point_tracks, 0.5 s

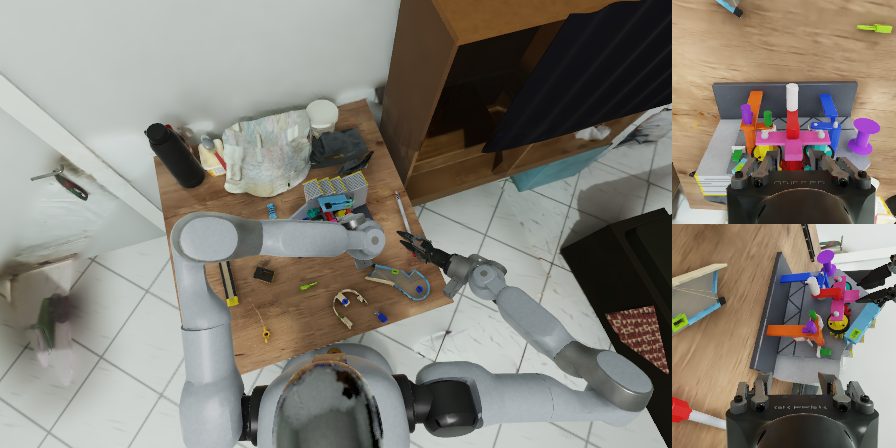R 208 44 1183, -72 -41 57, -31 -54 -78, 55. L -4 3 1130, -20 -11 97, -91 39 -14, 36. Camera 1264, -1 -36 -93
0: (433.1, 254.8, 1.115)
1: (402.7, 243.7, 1.212)
2: (398.7, 231.7, 1.153)
10: (343.4, 229.9, 1.013)
11: (326.5, 228.5, 1.126)
12: (343.1, 221.4, 1.134)

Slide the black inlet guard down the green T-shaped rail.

0: (413.4, 258.0, 1.127)
1: (384.8, 247.9, 1.225)
2: (376.8, 240.0, 1.163)
10: (329.5, 232.3, 0.967)
11: (316.0, 230.5, 1.083)
12: (333.5, 222.7, 1.087)
